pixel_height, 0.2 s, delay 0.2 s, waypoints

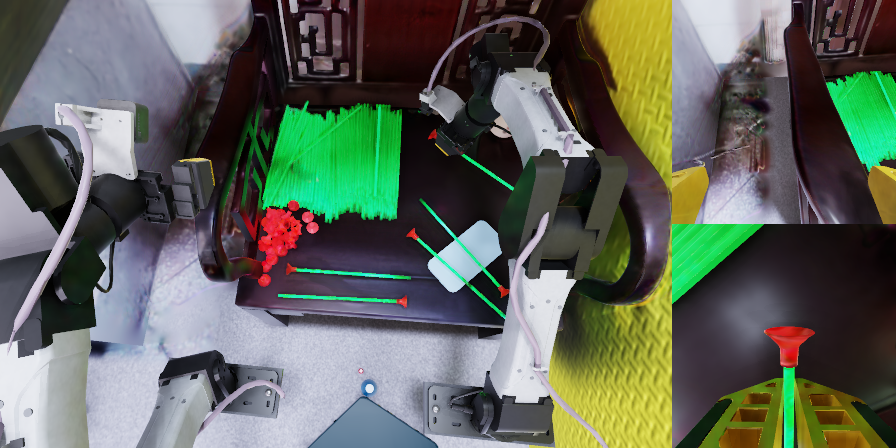R 208 660 440, -19 97 16, 67 1 74, 5. L -242 406 249, 10 56 82, 99 0 -12, 94. Camera 711, -3 93 37, 100 4 0

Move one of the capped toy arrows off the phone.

R435145016502490501495 L162163305
